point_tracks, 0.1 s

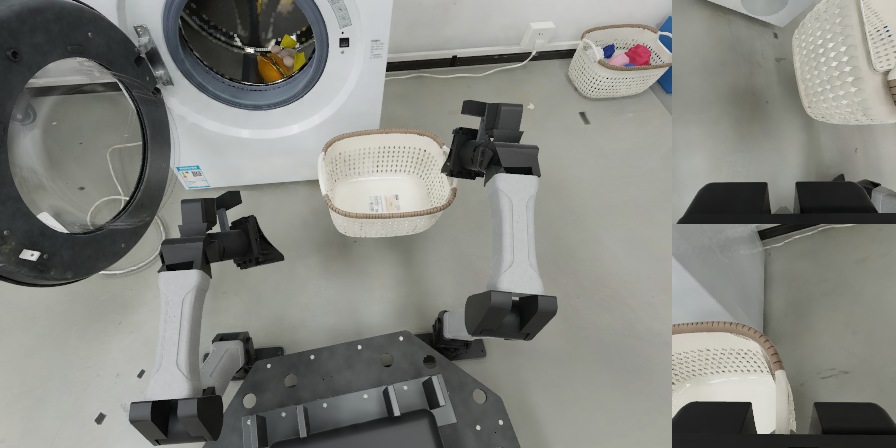R 251 -121 831, -18 -26 95, 97 8 21, 8. L -124 75 794, 65 -8 76, 72 -24 -65, 0. Camera 950, -2 -51 -86
0: (474.7, 178.3, 0.717)
1: (440.5, 170.2, 0.828)
2: (451.7, 171.6, 0.834)
10: (231.6, 267.9, 0.703)
11: (282.2, 257.5, 0.788)
12: (276.5, 259.2, 0.801)

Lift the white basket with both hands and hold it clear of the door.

0: (505.6, 185.7, 0.709)
1: (466.6, 178.4, 0.820)
2: (474.5, 178.9, 0.825)
10: (230.9, 285.3, 0.775)
11: (280.7, 271.3, 0.846)
12: (277.2, 274.6, 0.860)
